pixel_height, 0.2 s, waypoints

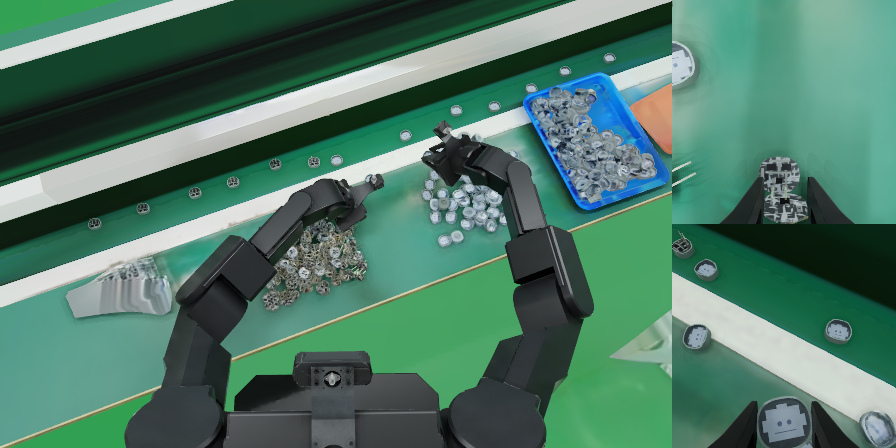R 211 1124 588, -58 65 48, 63 0 77, 28. L 47 1194 479, 40 90 18, 44 -1 -90, 23. Camera 1226, 0 94 35, 100 0 0

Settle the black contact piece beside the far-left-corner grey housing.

R430156102500500500495 L357211028500500500501
